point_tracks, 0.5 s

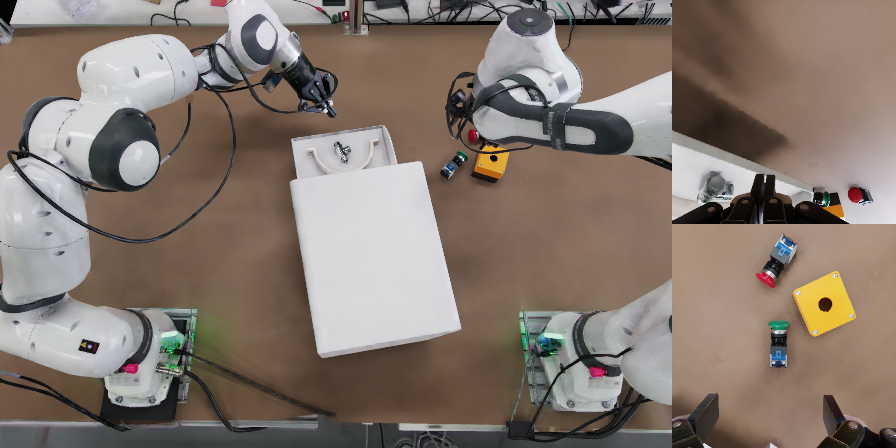R 316 -212 966, 2 32 95, 71 66 -24, 84. L -12 -300 1074, 57 54 63, 54 -81 21, 1. Camera 1056, -2 -32 -95
0: (483.9, 106.2, 0.852)
1: (450.7, 122.8, 0.978)
2: (484.8, 149.4, 0.953)
10: (304.1, 77.6, 0.999)
11: (333.8, 109.0, 1.076)
12: (329.6, 114.8, 1.072)

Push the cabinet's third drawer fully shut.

0: (483.9, 106.2, 0.852)
1: (450.7, 122.9, 0.978)
2: (484.8, 149.5, 0.953)
10: (300.1, 96.3, 1.066)
11: (336.9, 120.1, 1.114)
12: (333.9, 125.9, 1.109)
